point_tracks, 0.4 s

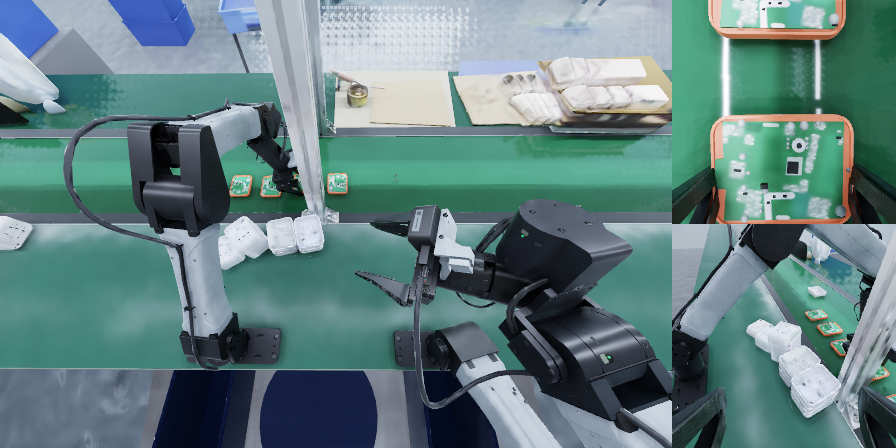R 53 36 310, -91 -19 36, 32 -88 35, 78. L -111 -131 659, 43 40 81, 1 90 -44, 77. Camera 554, -1 -42 -91
0: (464.2, 270.5, 0.267)
1: (362.6, 281.3, 0.293)
2: (380.1, 219.4, 0.327)
10: (275.3, 156.7, 0.561)
11: (299.5, 194.9, 0.637)
12: (301.6, 169.9, 0.680)

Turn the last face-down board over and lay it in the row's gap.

0: (464.1, 270.5, 0.267)
1: (362.5, 281.2, 0.293)
2: (380.0, 219.4, 0.328)
10: (275.3, 156.7, 0.561)
11: (299.3, 197.4, 0.633)
12: (301.8, 167.7, 0.684)
